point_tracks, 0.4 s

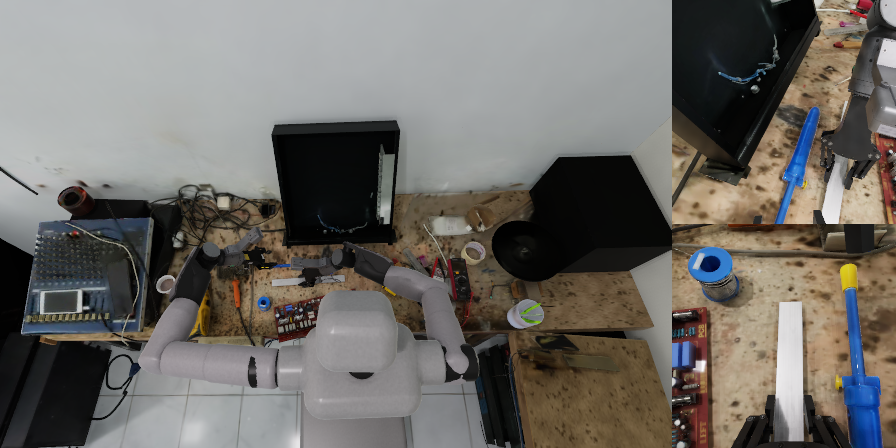R -139 225 1397, -64 41 65, -6 -87 49, 26. L -249 130 1326, 64 9 76, 43 78 -45, 49. Camera 1345, -2 -49 -87
0: (319.8, 270.5, 1.320)
1: (301.5, 285.7, 1.386)
2: (301.4, 274.7, 1.409)
10: (244.1, 257.7, 1.234)
11: (273.7, 265.8, 1.310)
12: (267.5, 250.7, 1.342)

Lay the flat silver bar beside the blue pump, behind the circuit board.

0: (320.0, 271.6, 1.327)
1: (301.8, 283.6, 1.400)
2: (301.8, 278.9, 1.409)
10: (244.1, 257.7, 1.234)
11: (273.8, 265.8, 1.310)
12: (267.5, 250.6, 1.342)
